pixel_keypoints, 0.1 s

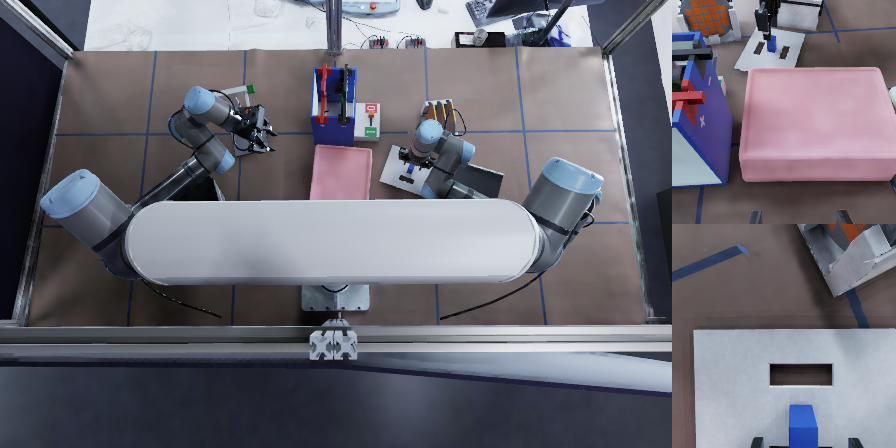R 303 -233 1609, 1 22 98, 94 34 -8, 60. L -216 -282 1399, 58 23 78, -9 97 -21, 52. Camera 1607, -1 -21 -98

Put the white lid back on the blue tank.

R581398509565409509586420508 L411356500436392500439363500
